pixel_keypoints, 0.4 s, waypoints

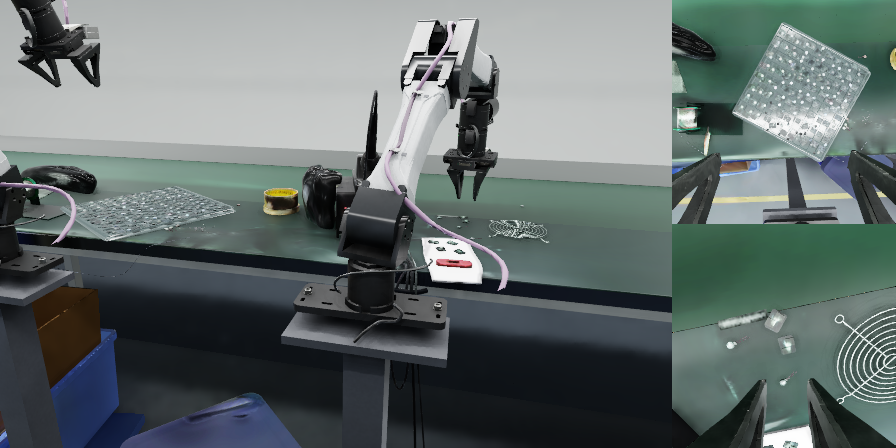R 283 -65 1044, 3 92 40, 90 15 -40, 28. L -524 -288 972, 13 70 70, 97 7 -25, 90. Camera 337, 0 -95 -32

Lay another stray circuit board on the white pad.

R635386518618465513643467520
